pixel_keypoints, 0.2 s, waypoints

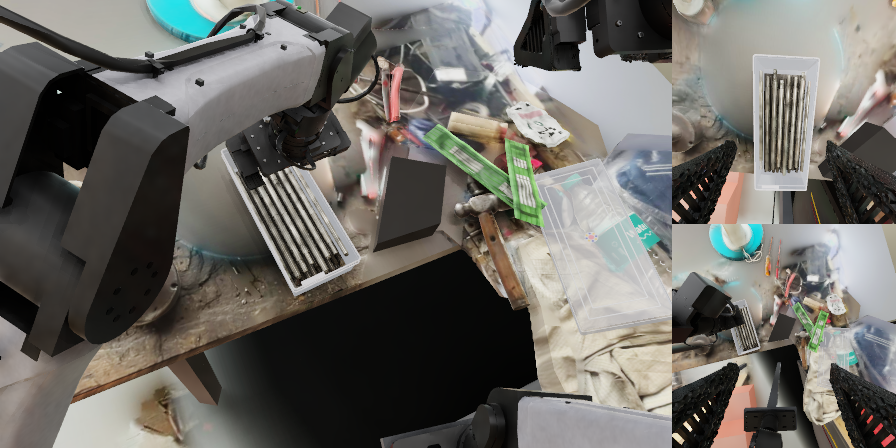R 193 -140 376, -19 -1 98, 98 -10 18, 94. L -72 -82 637, -24 24 94, 86 -41 32, 94. Camera 663, 13 -47 -87

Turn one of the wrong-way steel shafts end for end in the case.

L448342535460404509426425542
